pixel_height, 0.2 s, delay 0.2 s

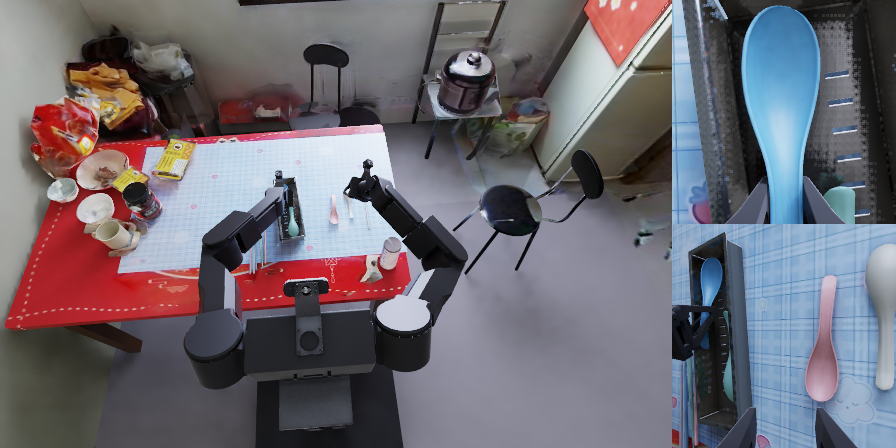R 35 1085 758, -55 74 38, 82 57 7, 29. L -227 1229 817, -1 90 44, 100 0 3, 15. Camera 1259, -1 87 50, 100 1 0

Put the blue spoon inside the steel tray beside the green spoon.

R350193175500500500499 L287205018497499498496
